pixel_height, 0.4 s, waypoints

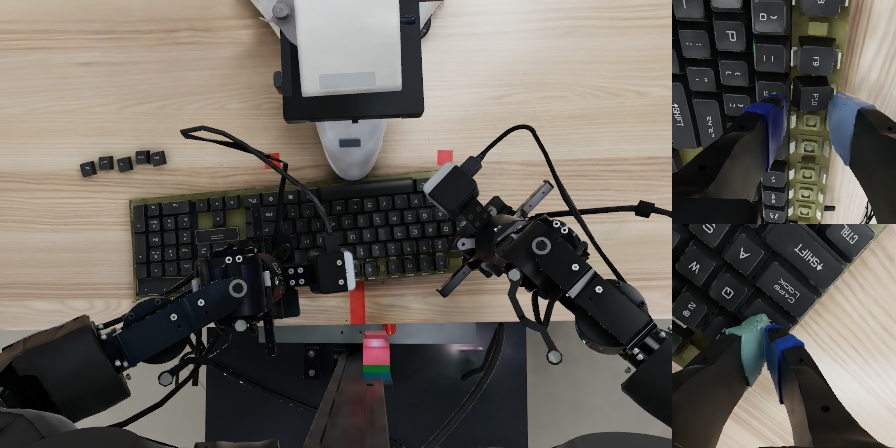R 127 814 52, -18 96 20, 70 -1 71, 0. L -96 810 -3, 12 99 5, 10 4 -99, 21. Camera 853, -4 100 7, 100 4 0

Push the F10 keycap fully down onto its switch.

R470229039500500500500 L285283041500500500499
